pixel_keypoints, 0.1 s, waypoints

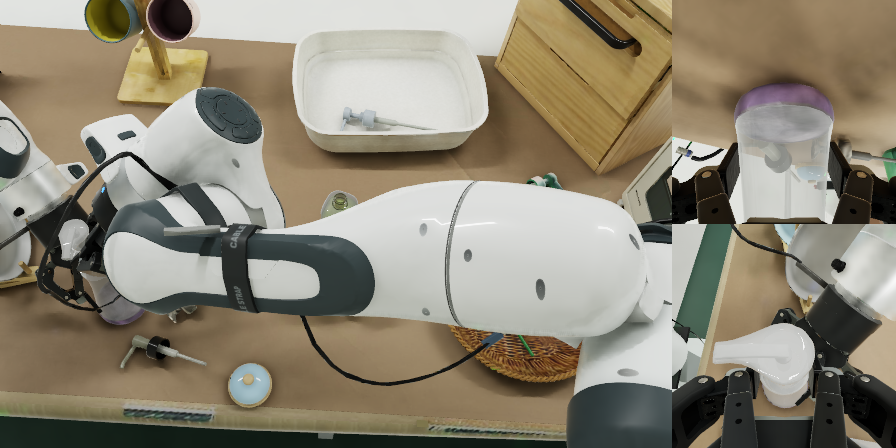R -331 31 737, -68 39 62, -2 -86 51, 41. L -337 107 866, 47 80 37, 70 -60 39, 69. Camera 851, 4 -52 -86

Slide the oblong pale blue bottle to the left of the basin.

R292487521250550532253530503 L234512499297587492270619509
